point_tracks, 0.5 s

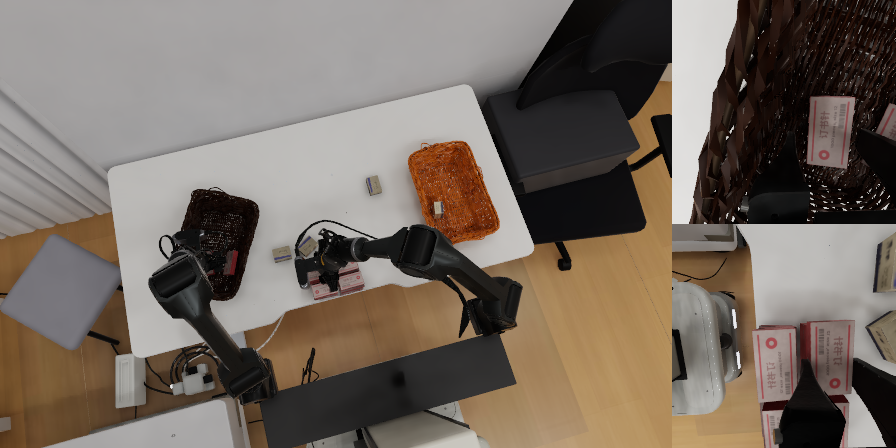R -38 133 1400, -21 31 93, -24 -93 26, 38. L -371 117 1413, -4 14 99, 99 -15 6, 62. Camera 1428, 0 -29 -96
0: (330.7, 260.8, 1.288)
1: (324.8, 281.1, 1.392)
2: (320.0, 261.4, 1.407)
10: (195.7, 262.4, 1.294)
11: (220.1, 263.0, 1.416)
12: (191.1, 267.4, 1.410)

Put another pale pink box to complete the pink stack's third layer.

0: (332.1, 261.3, 1.290)
1: (324.9, 275.3, 1.398)
2: (323.3, 268.5, 1.404)
10: (197.5, 263.2, 1.298)
11: (222.0, 263.8, 1.419)
12: (192.9, 268.2, 1.414)
